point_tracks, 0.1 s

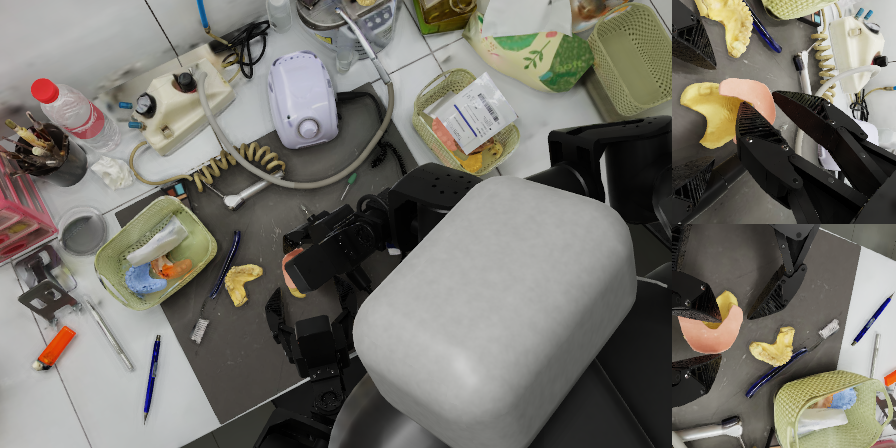R -63 58 1002, -52 26 81, -53 -84 -7, 32. L -48 93 1041, -18 -68 71, 97 -22 4, 84. Camera 1064, 0 -16 -99
0: (335.6, 242.7, 0.905)
1: (304.8, 274.9, 1.004)
2: (286.9, 247.0, 1.001)
10: (318.5, 340.7, 0.956)
11: (337.7, 273.9, 1.043)
12: (275.3, 288.2, 1.039)

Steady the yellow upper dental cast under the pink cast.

0: (336.1, 242.1, 0.906)
1: (301.9, 269.1, 1.004)
2: (290.9, 252.3, 1.002)
10: (320.3, 339.0, 0.958)
11: (337.7, 272.0, 1.045)
12: (275.7, 287.8, 1.041)
